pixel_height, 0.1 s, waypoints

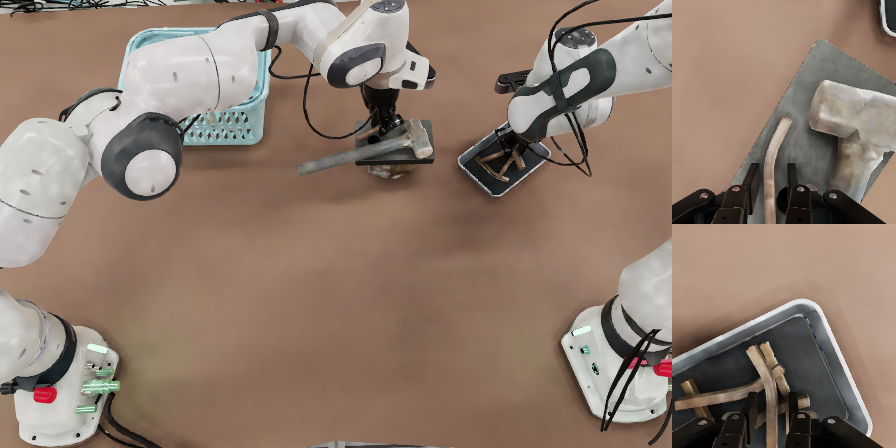R 412 1039 711, 0 100 1, 97 0 23, 28. L 91 965 727, 5 100 2, 52 0 -85, 28. Camera 1071, -1 89 45, 100 1 0

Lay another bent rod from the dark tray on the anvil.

R515150032500500500496 L378127102501500501497
